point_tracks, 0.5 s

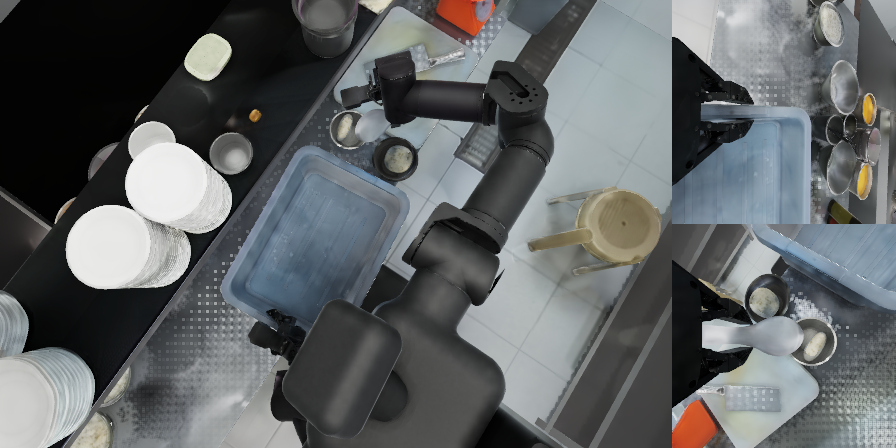R 168 -321 1161, 17 8 98, -17 -98 11, 45. L -191 271 1115, -51 -17 84, 48 -87 12, 30. Camera 1260, 0 -14 -99
0: (391.8, 98.9, 1.043)
1: (395.0, 125.5, 1.157)
2: (390.9, 104.7, 1.164)
10: (285.4, 337.4, 1.014)
11: (272.8, 312.1, 1.119)
12: (263.9, 327.9, 1.112)

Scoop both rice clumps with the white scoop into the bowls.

0: (402.8, 94.3, 1.021)
1: (403.5, 114.5, 1.138)
2: (402.1, 108.0, 1.140)
10: (285.4, 337.3, 1.014)
11: (270.1, 316.8, 1.117)
12: (266.6, 323.2, 1.114)
